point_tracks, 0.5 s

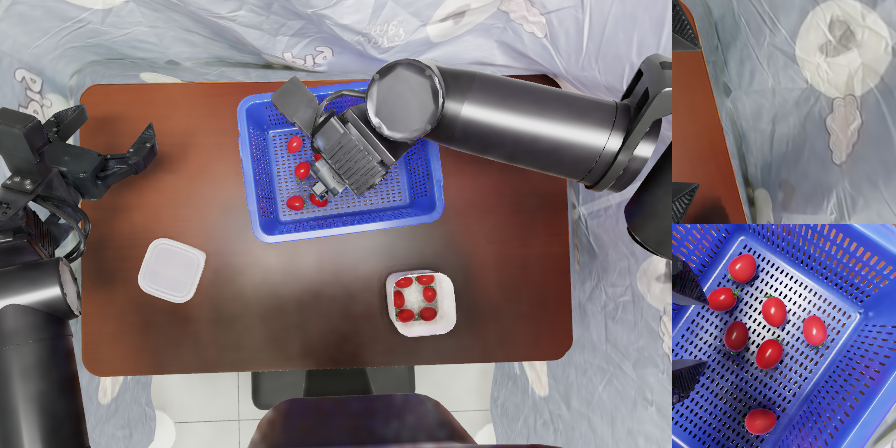R 1 -80 690, -6 3 100, 75 -66 6, 49. L -344 -177 619, 17 -76 62, 96 26 5, 103. Camera 788, 3 -2 -100
0: (341.1, 168.6, 0.571)
1: (322.1, 192.5, 0.688)
2: (350.6, 167.9, 0.692)
10: (80.6, 163.7, 0.544)
11: (161.6, 125.1, 0.622)
12: (86.5, 104.4, 0.616)

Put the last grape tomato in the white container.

0: (332.5, 161.7, 0.593)
1: (315.2, 184.6, 0.711)
2: (345.4, 164.1, 0.715)
